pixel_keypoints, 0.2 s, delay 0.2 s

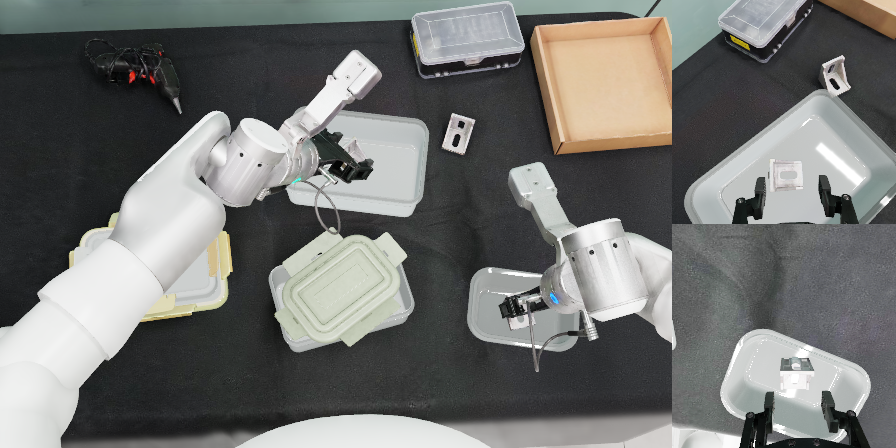R 246 101 1017, -5 22 97, 97 -24 10, 45. L 17 -98 1097, 46 -14 88, 71 65 -27, 51. Camera 1055, 0 -38 -93

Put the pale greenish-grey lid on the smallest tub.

R725595493668625494720604494 L457448427511491441472431443
